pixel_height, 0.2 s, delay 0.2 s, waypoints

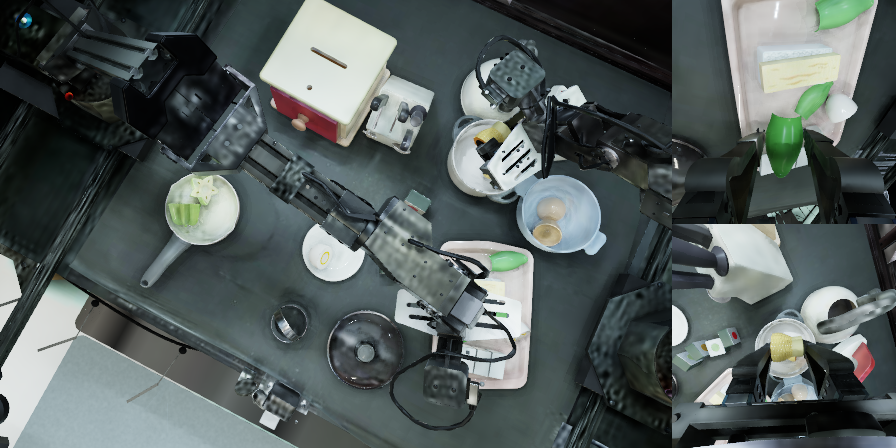R 229 611 192, -26 91 32, 75 -2 66, 38. L 186 650 -62, 33 91 -25, 93 -36 -8, 32. Camera 717, 0 99 12, 100 0 0

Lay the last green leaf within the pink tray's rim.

R498136110502501501462 L462317044500500500468
